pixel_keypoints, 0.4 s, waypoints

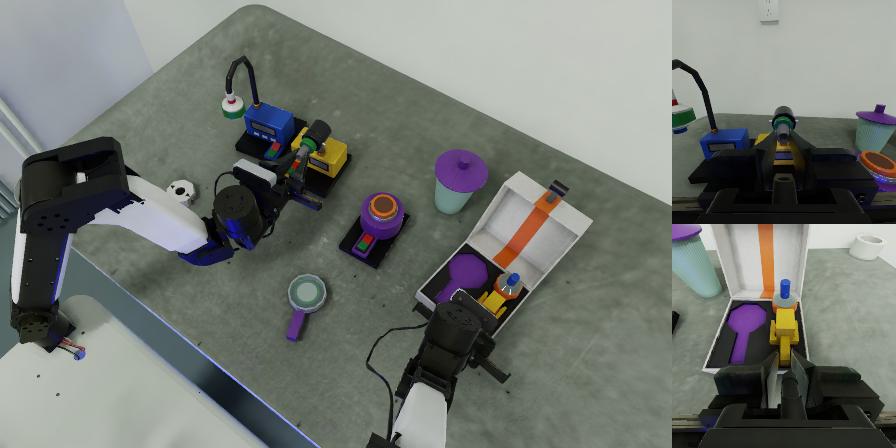R 230 168 804, 54 -15 83, 71 61 -35, 15. L -63 -121 865, 49 -76 42, 87 42 -25, 17. Camera 821, 0 -50 -87

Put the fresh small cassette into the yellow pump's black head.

R612690501625635505649665498 L429475501471404503461396498
